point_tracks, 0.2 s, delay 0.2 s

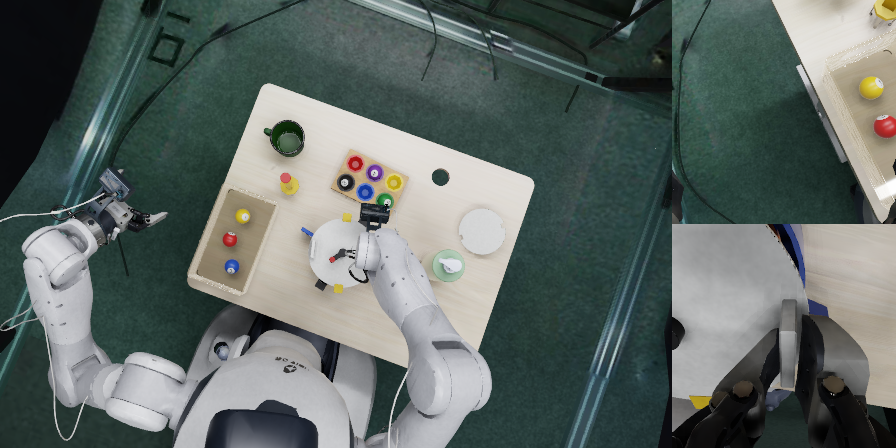R 90 81 1401, 0 8 100, 99 12 -1, 9. L -420 -71 1267, 55 -55 63, 73 68 -4, 126. Camera 1535, 0 -8 -100
0: (376.2, 255.7, 1.282)
1: (366.8, 256.0, 1.401)
2: (378.3, 257.4, 1.401)
10: (104.4, 221.4, 1.191)
11: (171.3, 214.4, 1.264)
12: (124.3, 169.9, 1.270)

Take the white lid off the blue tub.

0: (385.7, 273.8, 1.270)
1: (377.1, 273.0, 1.390)
2: (385.2, 273.8, 1.390)
10: (115.3, 220.5, 1.176)
11: (176.0, 215.4, 1.258)
12: (144.2, 179.7, 1.266)
